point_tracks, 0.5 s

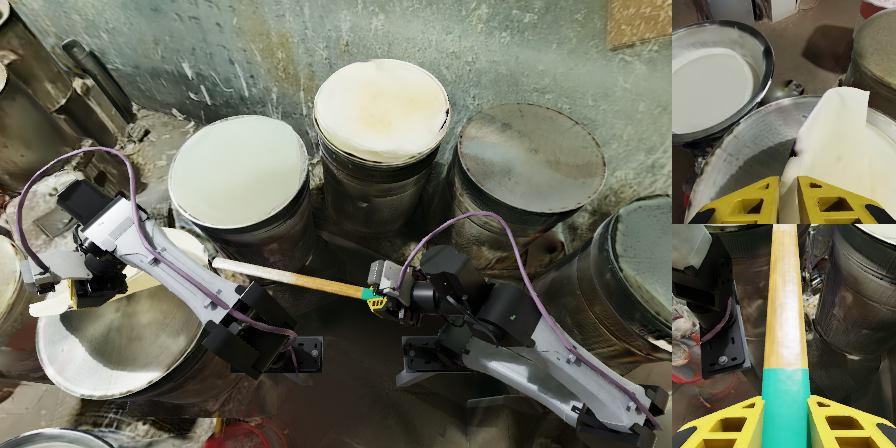R 75 139 694, -77 11 63, 24 -86 44, 18. L -441 128 623, -67 67 31, -56 -73 40, 9. Camera 1694, -2 -46 -89
0: (433.8, 297.7, 0.619)
1: (373.0, 306.1, 0.686)
2: (376.8, 287.1, 0.703)
10: (113.1, 253.2, 0.587)
11: (77.0, 291.9, 0.629)
12: (81.6, 305.5, 0.618)

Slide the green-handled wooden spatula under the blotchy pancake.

0: (433.8, 297.7, 0.619)
1: (373.9, 301.5, 0.690)
2: (375.9, 291.5, 0.699)
10: (113.0, 253.2, 0.586)
11: (77.6, 294.0, 0.627)
12: (80.8, 303.4, 0.619)
